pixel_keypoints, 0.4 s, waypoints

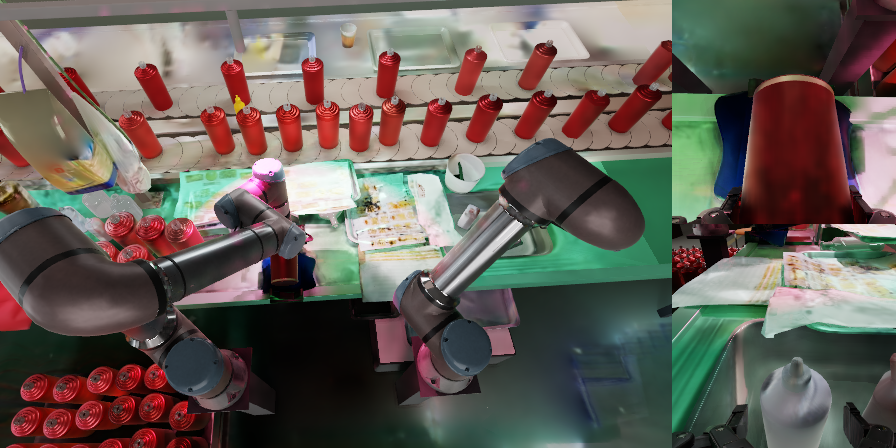R 497 41 1223, -78 41 48, -13 -85 52, 78. L -158 87 1102, 3 71 71, -100 7 -3, 81. Camera 1072, -1 -52 -86

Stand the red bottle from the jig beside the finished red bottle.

R691489480660533479648491484 L440496474435539477456538476
